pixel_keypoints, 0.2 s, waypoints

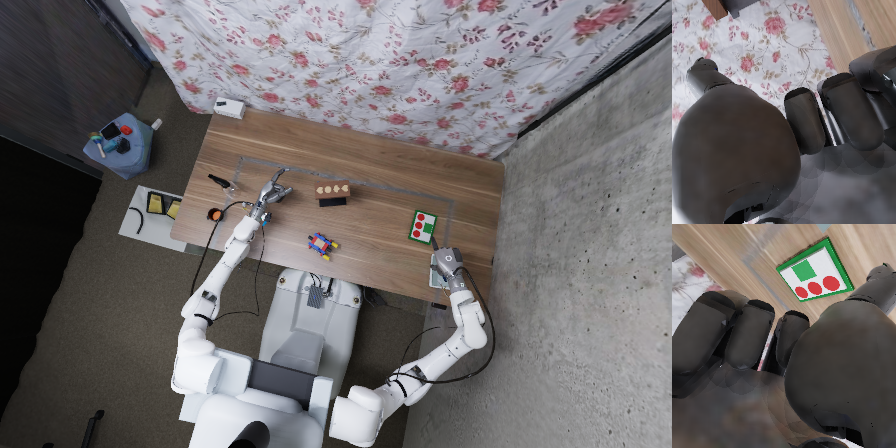R 400 120 1151, 11 -4 99, -4 100 5, 95, tips -39 -118 235, -39 -230 231, 0 -139 141, 17 -145 132, 34 -150 121. L -189 -174 1208, 98 -21 -6, -14 -81 57, 97, tips -55 117 234, -58 232 229, -8 139 139, 10 147 132, 30 150 125. Camera 1305, 0 -20 -98

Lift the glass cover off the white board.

R615564508611539509610582499
